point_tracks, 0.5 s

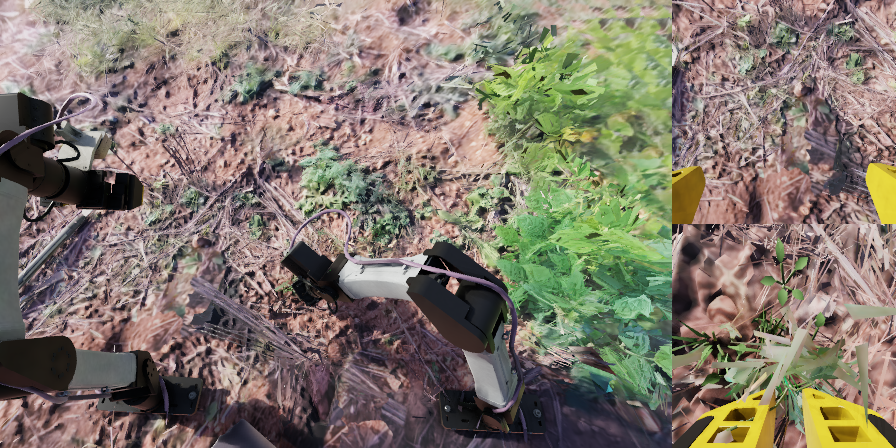R -63 147 913, -27 16 95, 80 -50 32, 15. L -414 -51 679, 1 10 99, 100 2 -1, 94. Camera 880, 0 -56 -83
0: (321.7, 284.1, 0.799)
1: (304.1, 288.6, 0.908)
2: (316.0, 280.7, 0.919)
10: (56.6, 181.6, 0.559)
11: (137.9, 196.6, 0.678)
12: (75.0, 195.1, 0.679)

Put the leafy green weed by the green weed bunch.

0: (321.6, 284.0, 0.800)
1: (299.6, 291.4, 0.904)
2: (319.5, 278.1, 0.923)
10: (56.6, 181.6, 0.559)
11: (138.0, 196.6, 0.678)
12: (75.0, 195.1, 0.679)
